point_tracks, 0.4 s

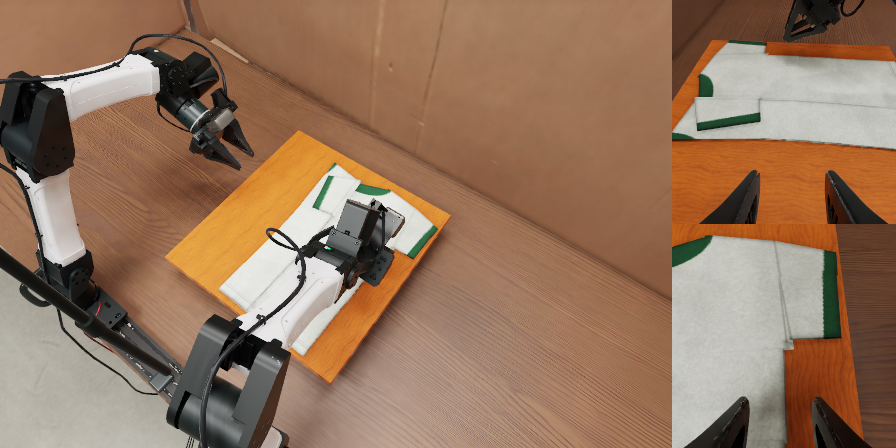R 76 55 883, 39 -3 92, 80 51 -32, 36. L -188 -133 916, 74 66 14, -54 70 -46, 35. Camera 917, 0 -53 -85
0: (353.9, 258.4, 0.772)
1: (363.8, 244.8, 0.892)
2: (387.8, 260.3, 0.874)
10: (195.2, 116.4, 0.899)
11: (233.4, 166.6, 0.903)
12: (250.9, 149.0, 0.929)

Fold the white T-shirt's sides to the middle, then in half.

0: (356.4, 264.5, 0.810)
1: (363.6, 251.3, 0.931)
2: (387.2, 265.5, 0.914)
10: (195.2, 116.4, 0.899)
11: (233.3, 166.7, 0.903)
12: (250.9, 148.9, 0.929)
